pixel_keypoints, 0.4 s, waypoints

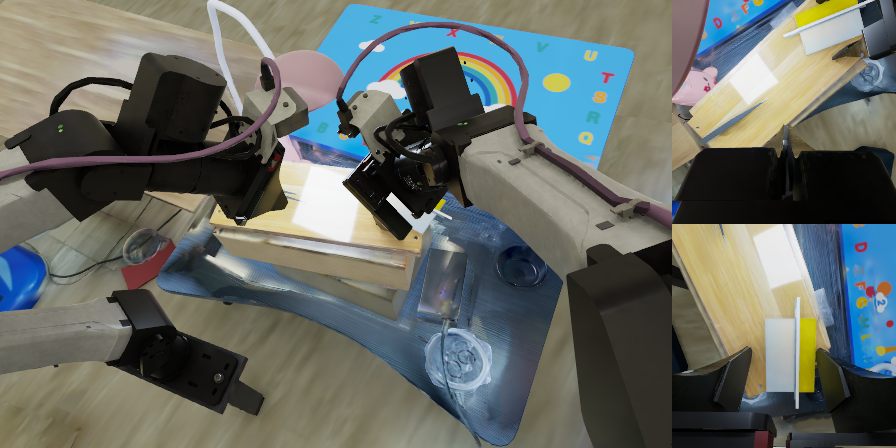R 83 -33 658, -38 7 92, 60 -74 30, 77. L -71 -32 619, 68 1 73, 53 68 -51, 0. Camera 761, -19 -49 -85

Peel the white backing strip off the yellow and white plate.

R614420452534483458579400461 L361454500
